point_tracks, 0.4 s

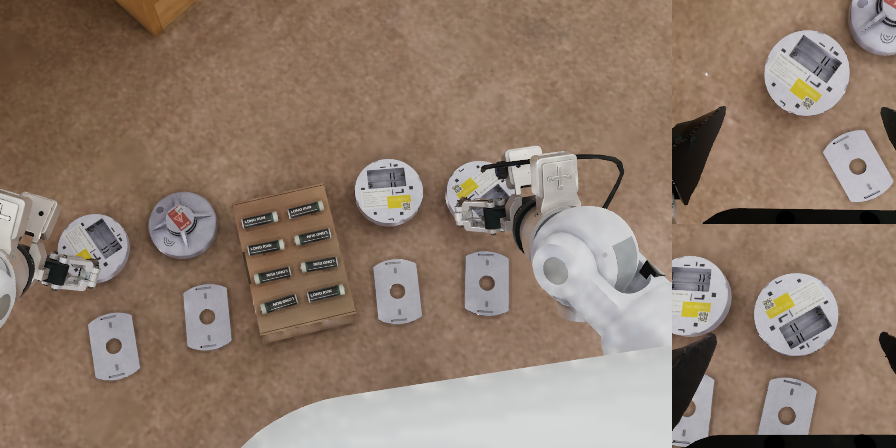R 208 -37 1110, -8 -24 97, 99 -14 5, 98. L -347 33 1085, 2 -6 100, 95 33 1, 98. Camera 1192, 0 -30 -95
0: (526.6, 216.2, 0.994)
1: (453.4, 201.3, 1.107)
2: (543.7, 188.5, 1.113)
10: (22.5, 260.7, 0.965)
11: (103.4, 266.1, 1.085)
12: (13.9, 235.3, 1.084)

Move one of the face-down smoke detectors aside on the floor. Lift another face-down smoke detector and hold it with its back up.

0: (517.0, 210.7, 1.029)
1: (449.0, 208.8, 1.145)
2: (536.5, 195.6, 1.150)
10: (25.8, 253.8, 1.003)
11: (104.9, 274.1, 1.118)
12: (22.4, 240.4, 1.127)
